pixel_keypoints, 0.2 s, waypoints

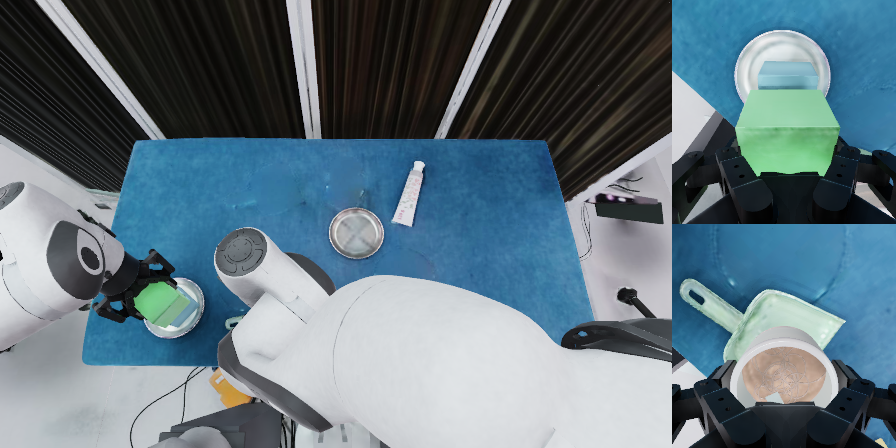R -116 169 757, 1 41 91, 65 -70 31, 83. L -352 147 709, 19 54 82, 61 -72 33, 64. Camera 845, 1 -39 -92

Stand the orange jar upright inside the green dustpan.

R434601502433637512453603495 L276567501329593491311619511
